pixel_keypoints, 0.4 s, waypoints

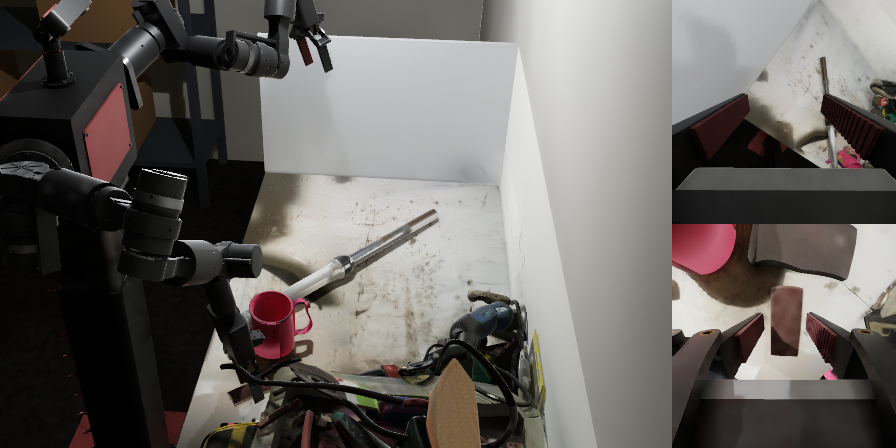R -174 334 1712, 15 76 64, 52 49 -70, 55. L -42 -395 2116, 29 80 52, 53 32 -79, 86. Camera 1269, 0 -82 -57

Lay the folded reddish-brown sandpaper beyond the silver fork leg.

R404685500411728497424756503 L469203501
